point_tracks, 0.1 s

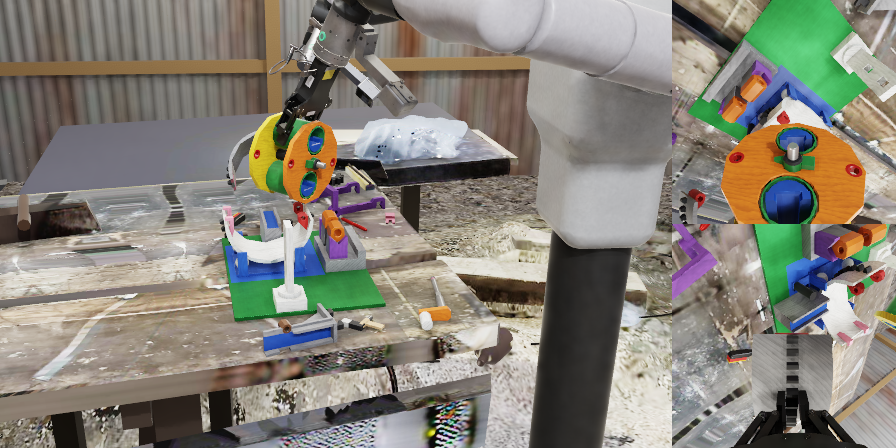R -96 -171 1423, -36 90 -23, 4 -24 -97, 11. L -65 -146 1204, -41 73 55, -58 26 -77, 51. Camera 531, 0 -93 -36
0: (308.9, 78.9, 1.451)
1: (285.4, 136.3, 1.438)
2: (285.0, 130.5, 1.408)
10: (325.0, 68.7, 1.138)
11: (280.9, 136.0, 1.176)
12: (308.4, 128.5, 1.231)

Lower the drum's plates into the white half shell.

0: (308.8, 79.0, 1.451)
1: (285.3, 135.4, 1.433)
2: (285.0, 131.7, 1.414)
10: (321.2, 68.5, 1.141)
11: (280.6, 130.8, 1.192)
12: (293.6, 130.3, 1.214)
